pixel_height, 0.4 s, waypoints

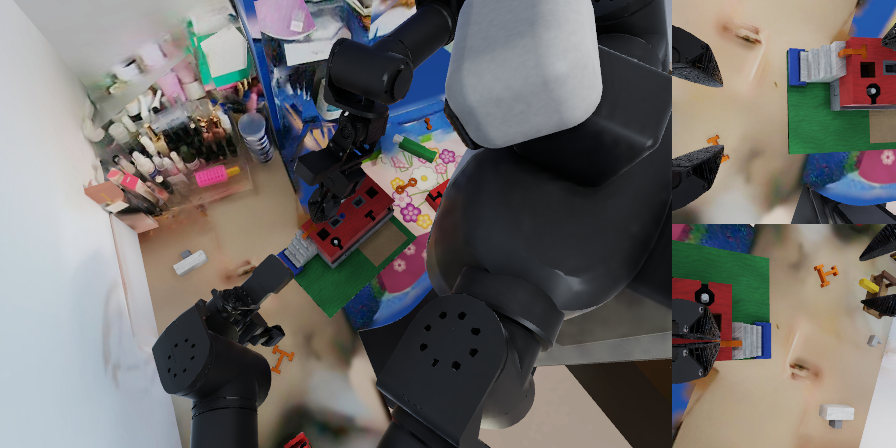R -42 856 325, -36 87 -34, -68 1 73, 0. L -135 850 119, 19 96 19, 67 1 -74, 59. Camera 1000, 0 94 34, 100 0 0

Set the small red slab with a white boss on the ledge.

R326215140497508499540 L267316150500500500501
